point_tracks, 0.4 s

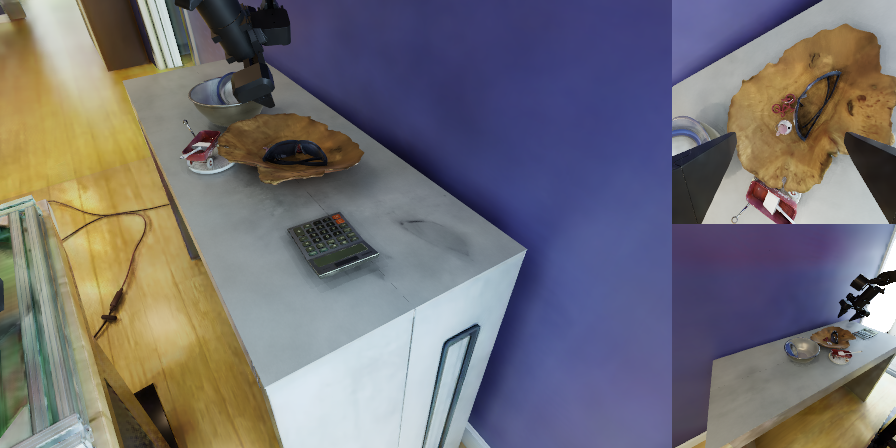R -125 -247 724, 28 40 87, 22 86 -47, 86. Camera 454, -4 -77 -64
0: (231.3, 28.6, 0.620)
1: (261.4, 64.1, 0.749)
2: (269.8, 105.8, 0.699)

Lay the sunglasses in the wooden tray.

done
